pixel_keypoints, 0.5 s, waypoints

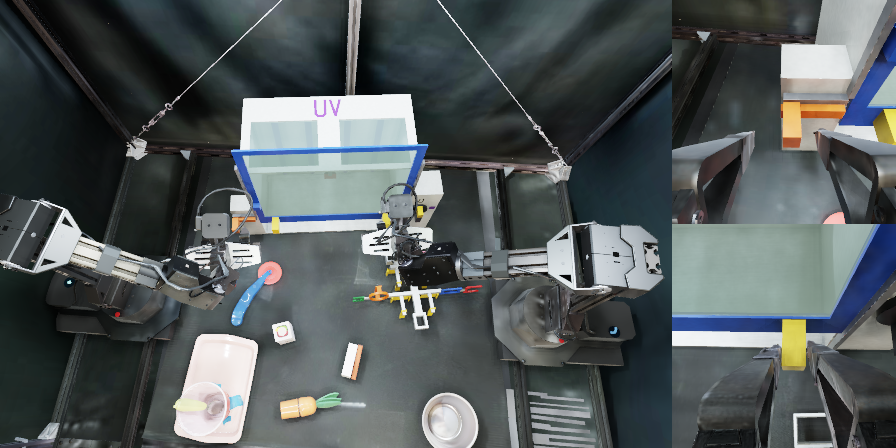R 121 -1 962, -9 -43 90, 99 -9 6, 16. L -239 17 935, -4 -53 84, 100 -5 2, 44. Camera 1000, 1 -39 -92

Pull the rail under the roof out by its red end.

R569512395552472406561471405 L404580439429519437396521438
